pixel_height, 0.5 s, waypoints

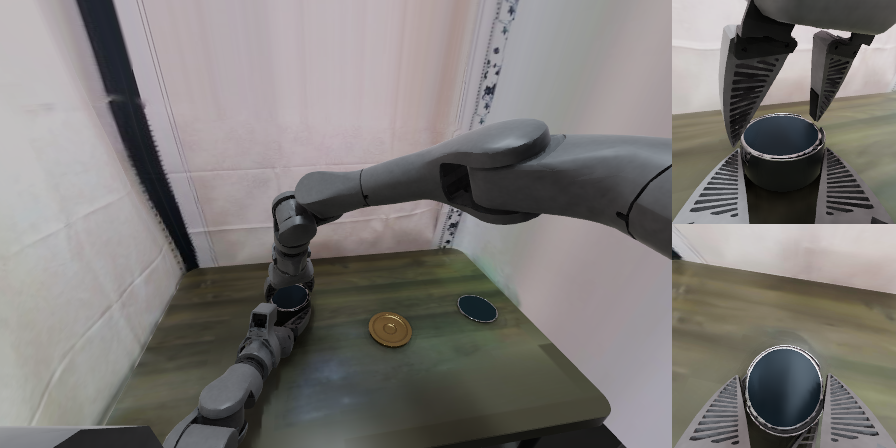R -128 524 576, -15 90 40, 93 0 36, 109. L -129 563 551, 13 31 94, 99 -1 -14, 103. Base. Camera 582, 0 47 88, 100 0 0

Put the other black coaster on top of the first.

R301290078499500500506 L289310019500500500485 B500500500
